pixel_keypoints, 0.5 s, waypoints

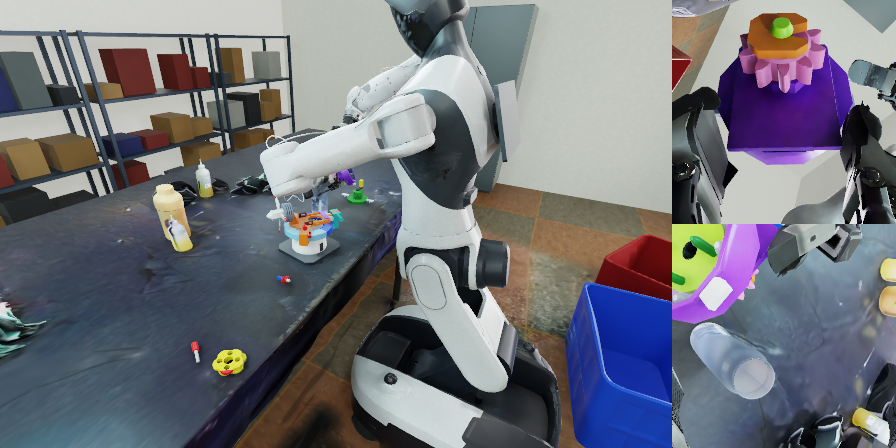R 4 -288 1350, -39 90 -19, -74 -43 -51, 120. L 10 -189 1317, 53 -13 84, -34 -94 7, 65. Camera 684, 0 -88 -47

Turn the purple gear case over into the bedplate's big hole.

R512355500514407503487377498 L474417505491412503496425499
